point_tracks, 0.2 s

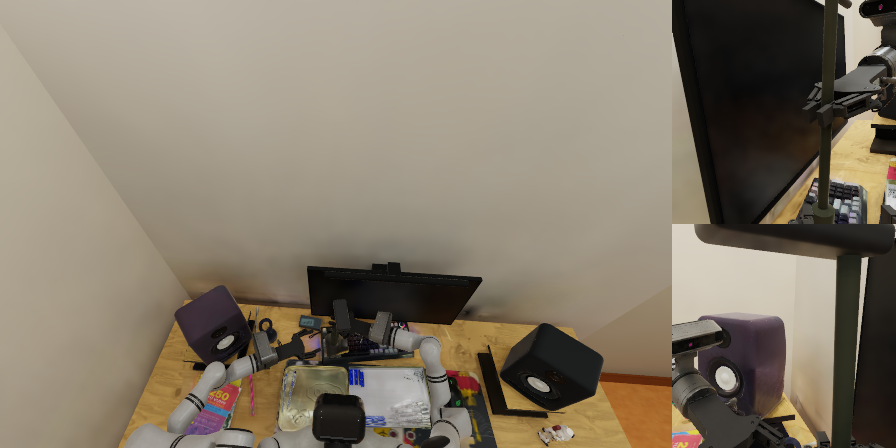R -11 334 1019, -91 -12 40, 35 -73 59, 13. L -81 416 1044, 87 -15 46, 42 73 -55, 62. Camera 1289, 2 -68 -73
0: (365.9, 329.7, 0.971)
1: (331.2, 325.0, 1.009)
2: (334.6, 316.3, 1.029)
10: (280.5, 353.3, 0.988)
11: (317.5, 352.5, 1.022)
12: (308.8, 330.6, 1.066)

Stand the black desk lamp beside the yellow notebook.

0: (366.0, 329.6, 0.971)
1: (332.0, 323.2, 1.013)
2: (334.1, 317.9, 1.025)
10: (285.6, 350.5, 0.995)
11: (322.1, 349.8, 1.028)
12: (313.4, 328.1, 1.073)
